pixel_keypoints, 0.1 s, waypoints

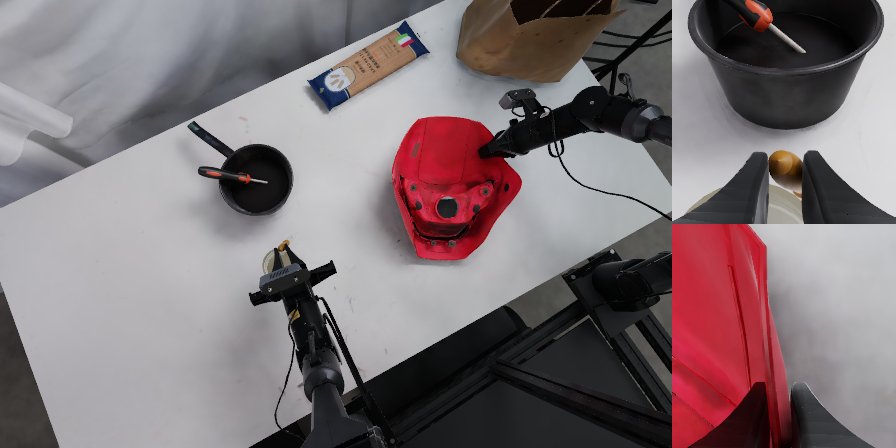R 322 -155 872, -53 17 83, 79 -25 55, 7. L -102 57 793, -34 -72 61, 93 -36 9, 14. Camera 896, 0 -19 -98

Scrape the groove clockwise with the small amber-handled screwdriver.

R703361501647392503653390498 L464618491451535485441541486
